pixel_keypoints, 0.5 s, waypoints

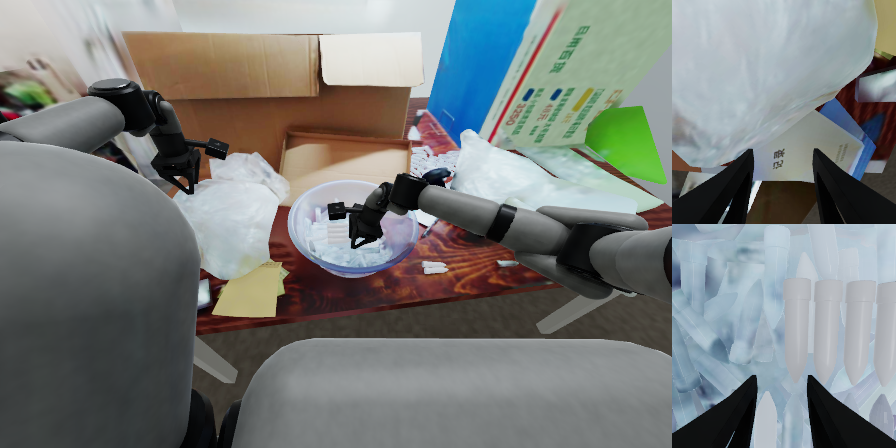R 49 47 661, -37 68 64, -9 -71 70, 34. L -352 -94 576, -4 71 71, 17 70 -69, 40. Base. Camera 572, 0 -70 -72

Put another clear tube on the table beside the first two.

R523482493504538497502519489 L334371500353452505359433496 B500500500
